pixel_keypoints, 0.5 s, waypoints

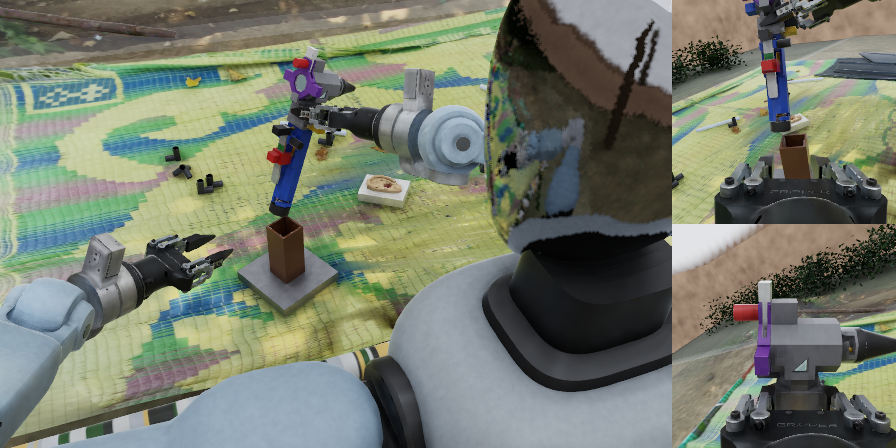R -51 -186 1053, -72 -24 65, 68 -9 73, 43. L -183 33 992, 55 -27 79, 77 54 -35, 39. Camera 883, 0 -75 -66

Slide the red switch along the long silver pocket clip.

R506344451449331474458327443 L330579499402558500374524501
